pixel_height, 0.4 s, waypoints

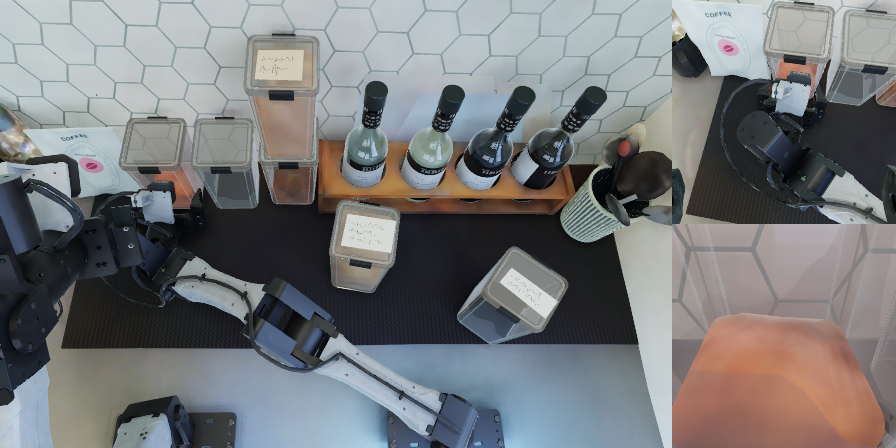R -293 844 438, 1 26 97, 100 -2 -1, 92. L -281 526 227, -13 72 68, 98 0 19, 98. Camera 881, 4 91 41, 100 -4 0

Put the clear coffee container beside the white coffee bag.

R174196031498497501477 L088226356500500500501
